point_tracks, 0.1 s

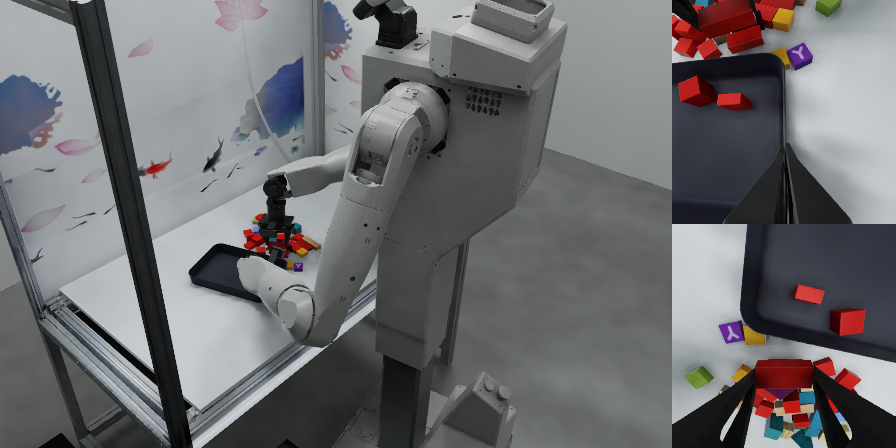R -192 64 2100, -2 88 48, -99 -9 13, 59. L -196 189 1991, 17 30 94, 91 33 -27, 3. Base. Camera 1311, 0 -83 -56
0: (276.3, 210.9, 2.043)
1: (289.1, 244.7, 2.095)
2: (265.6, 242.4, 2.106)
10: (261.7, 276.3, 1.878)
11: (275.8, 286.3, 1.987)
12: (269.3, 283.7, 1.994)
base: (0.000, 0.000, 0.000)

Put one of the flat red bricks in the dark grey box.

0: (274.5, 212.9, 2.046)
1: (286.3, 246.4, 2.098)
2: (266.0, 244.0, 2.110)
10: (261.7, 276.3, 1.878)
11: (275.4, 286.0, 1.988)
12: (269.7, 283.8, 1.993)
